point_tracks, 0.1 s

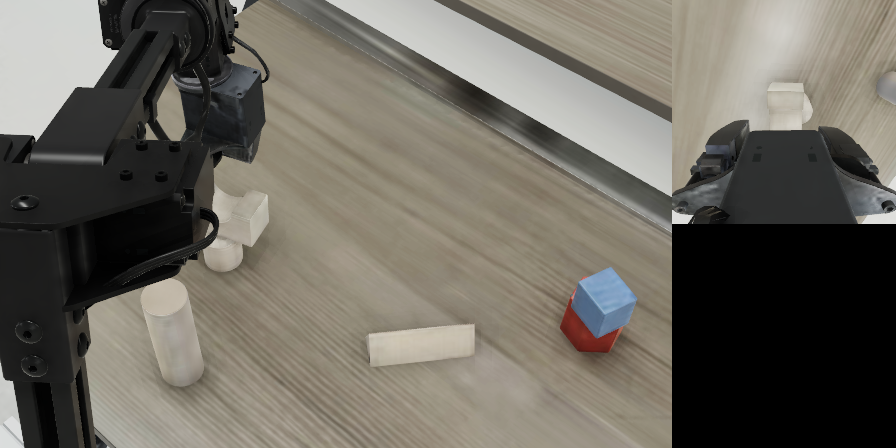R -85 -37 704, 1 65 76, -39 71 -59, 51. Camera 595, 0 -65 -76
0: (196.7, 39.8, 0.612)
1: (239.4, 139.7, 0.725)
2: (193.7, 206.7, 0.682)

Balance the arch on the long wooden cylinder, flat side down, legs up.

0: (200.4, 45.7, 0.615)
1: (240.2, 145.2, 0.727)
2: (193.8, 212.4, 0.684)
